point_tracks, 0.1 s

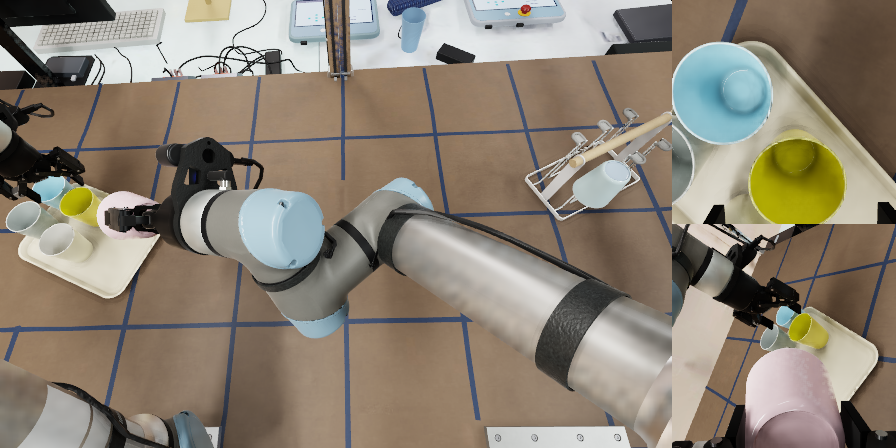R -286 -13 541, -79 -7 61, 61 -5 79, 62. L -595 -70 796, 5 42 91, 90 -42 14, 87. Camera 795, -5 -41 -91
0: (186.2, 220.0, 0.468)
1: (112.1, 216.0, 0.509)
2: (169.3, 214.4, 0.573)
10: (16.0, 159.9, 0.687)
11: (87.0, 181.7, 0.804)
12: (37.6, 201.8, 0.789)

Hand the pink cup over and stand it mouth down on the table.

0: (221.1, 260.8, 0.500)
1: (184.0, 262.2, 0.585)
2: (210.1, 260.9, 0.609)
10: (15.9, 159.9, 0.687)
11: (87.1, 181.7, 0.804)
12: (37.4, 201.9, 0.789)
